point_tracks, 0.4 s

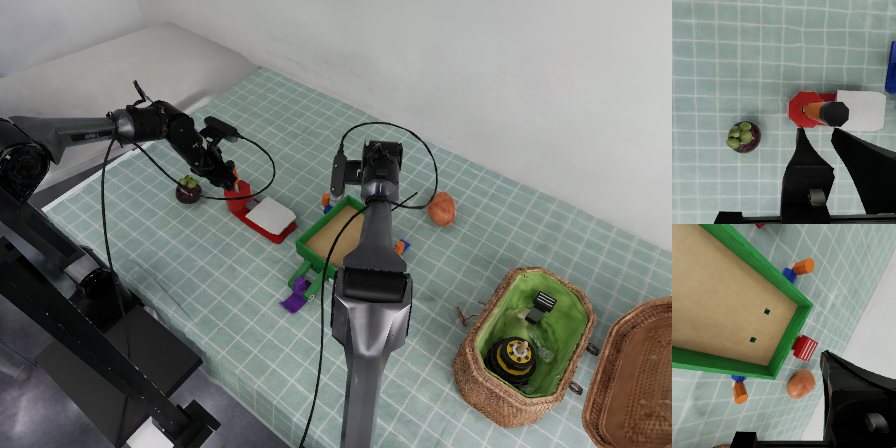R 86 -74 934, 6 14 99, 10 -99 14, 0. L -253 -96 985, 19 39 90, 80 47 -37, 37. Camera 826, -1 -62 -79
0: (378.5, 174.4, 0.815)
1: (376.1, 193.4, 0.932)
2: (376.9, 184.2, 0.935)
10: (197.5, 152.4, 0.877)
11: (232.0, 186.7, 0.975)
12: (213.8, 175.7, 0.996)

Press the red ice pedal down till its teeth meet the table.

0: (377.7, 186.1, 0.839)
1: (375.5, 203.1, 0.957)
2: (376.2, 194.1, 0.959)
10: (197.5, 152.5, 0.877)
11: (232.2, 186.7, 0.975)
12: (213.7, 175.6, 0.996)
